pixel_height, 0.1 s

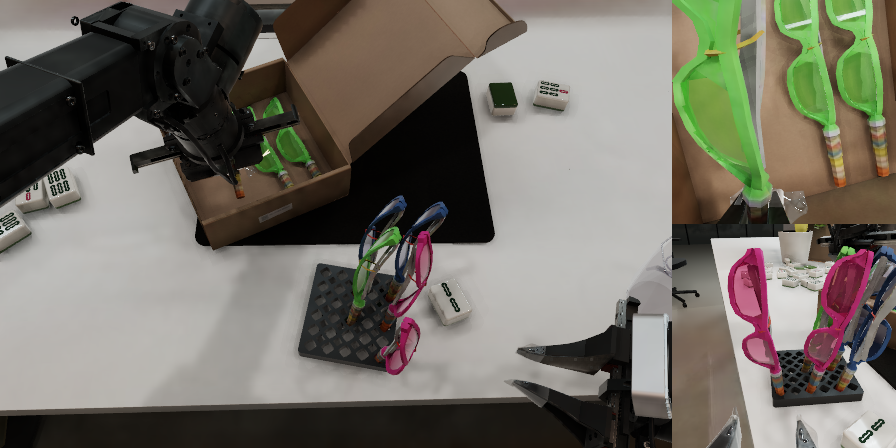R 171 498 148, -95 10 31, 31 -2 95, 28. L -118 518 386, 4 95 31, 96 -12 24, 9. Camera 603, 0 86 51, 100 0 0

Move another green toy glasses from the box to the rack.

R529369105500500500500 L226145116523512500491
